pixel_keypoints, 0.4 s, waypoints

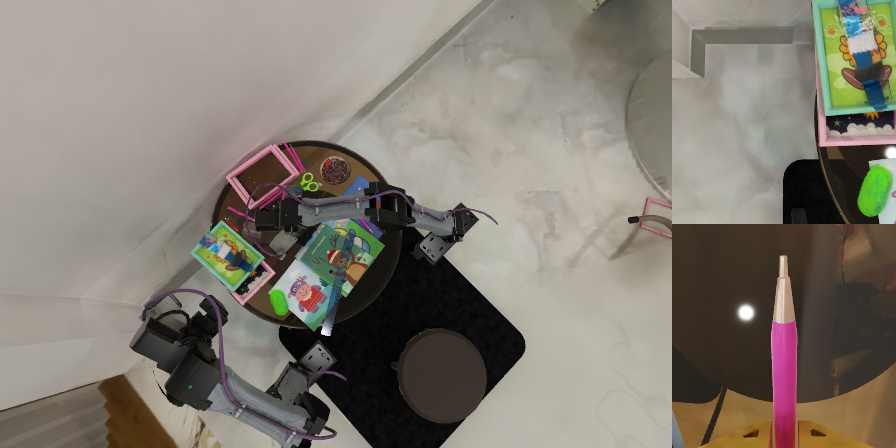R -113 29 1186, -1 22 98, -77 -63 14, 5. L -317 212 838, -34 -16 93, 72 -68 15, 93. Camera 1176, 0 -22 -98

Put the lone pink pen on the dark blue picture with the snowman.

R459497464466513468462508467
